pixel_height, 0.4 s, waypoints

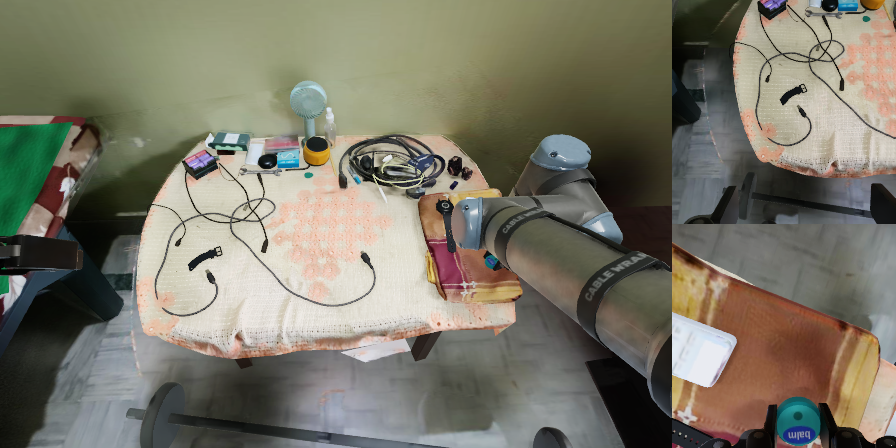R 356 686 438, 0 100 0, 36 0 -93, 31. L -324 341 213, 0 88 48, 100 -2 5, 88. Camera 762, 0 79 62, 100 0 0

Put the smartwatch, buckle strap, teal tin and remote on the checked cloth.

R494262069500501500469
